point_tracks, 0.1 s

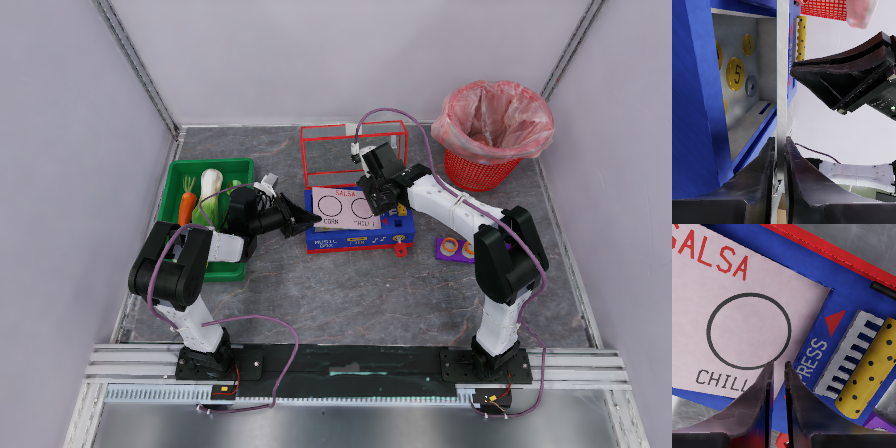R 100 -43 994, -22 2 97, 88 -43 21, 7. L -50 -15 972, 86 -30 41, 23 -49 -84, 6. Camera 949, -3 -49 -87
0: (392.2, 204.0, 0.878)
1: (370.4, 209.5, 0.992)
2: (379.6, 205.0, 0.997)
10: (271.2, 232.9, 0.922)
11: (316.8, 215.4, 0.961)
12: (314.8, 220.7, 0.983)

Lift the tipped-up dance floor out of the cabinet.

0: (405.0, 199.2, 0.838)
1: (373.8, 209.1, 0.948)
2: (397.8, 197.6, 0.963)
10: (269.4, 232.1, 0.919)
11: (314.8, 214.6, 0.961)
12: (313.3, 218.7, 0.977)
